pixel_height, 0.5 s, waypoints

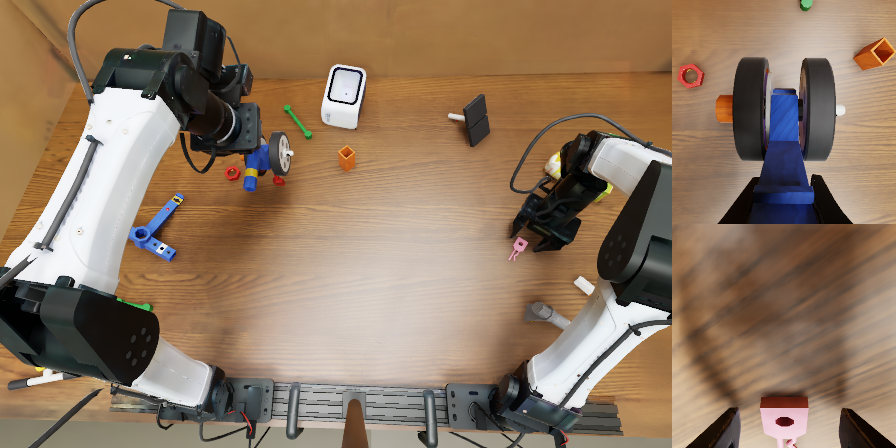R 356 730 259, -17 96 -21, 79 1 -61, 49. L -171 506 359, 11 93 35, 99 -10 -6, 21. Camera 748, -4 92 38, 100 5 0

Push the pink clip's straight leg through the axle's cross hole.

R525241016499500500459 L248143243500500500479
